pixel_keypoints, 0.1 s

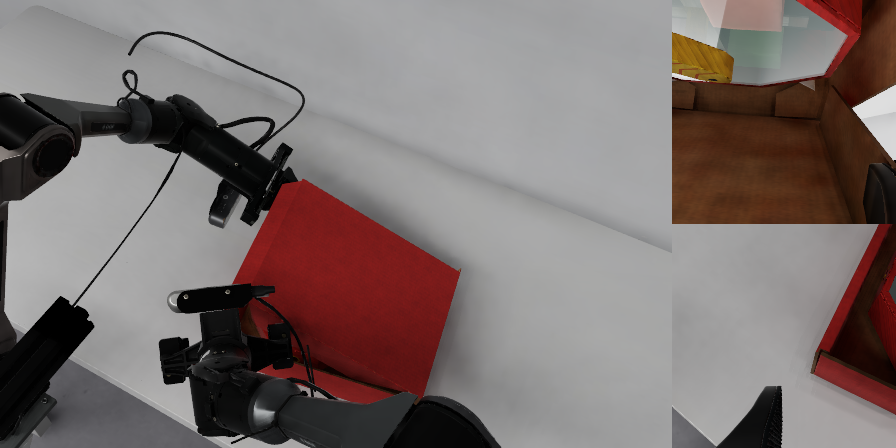R -134 146 969, -11 -8 99, 99 -12 10, 99. L -39 -20 1107, 82 54 22, 30 -72 63, 2. Camera 984, 0 -61 -79

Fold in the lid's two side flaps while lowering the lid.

R392725467344697471446676472 L402411498479459509466504487
